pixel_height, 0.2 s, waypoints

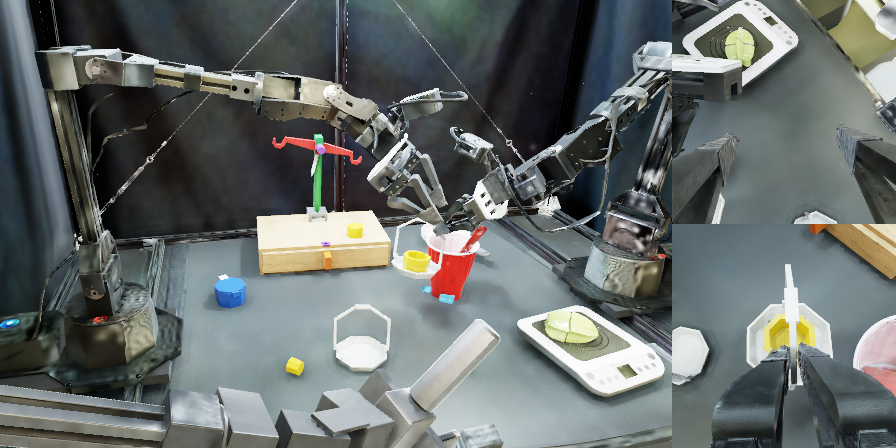R 181 351 814, -73 61 32, 48 12 87, 3. L 150 271 700, 75 62 -23, -29 0 -96, 62. Camera 525, 0 39 92, 100 -1 0

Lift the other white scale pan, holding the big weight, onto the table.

R464254147506486495497 L438210254500501500501
